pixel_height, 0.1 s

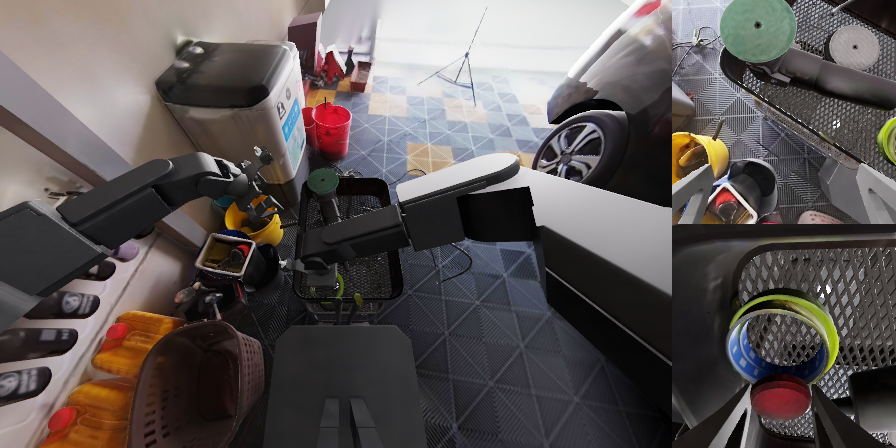R -28 582 162, 10 99 -10, 3 10 99, 41. L -174 442 338, 47 82 32, 54 1 -84, 99. Base. Camera 656, -1 87 50, 100 1 0

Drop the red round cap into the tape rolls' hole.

R326280068500500500496 L270196213500500500501 B500500500
